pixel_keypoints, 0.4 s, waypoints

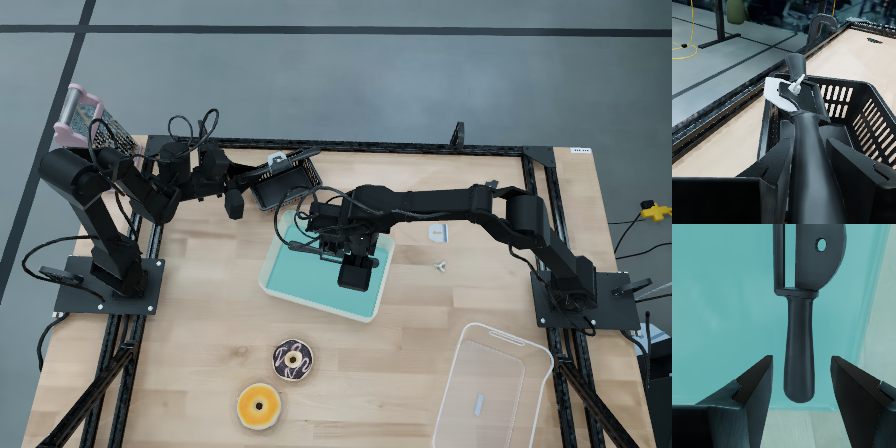R 53 68 1048, 0 38 93, 22 -90 37, 31. L -182 -112 1098, 87 -23 44, 44 77 -46, 19. Camera 1029, 1 -41 -91

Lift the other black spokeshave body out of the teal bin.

R527526524522567524526541520 L367443505424441502416415508
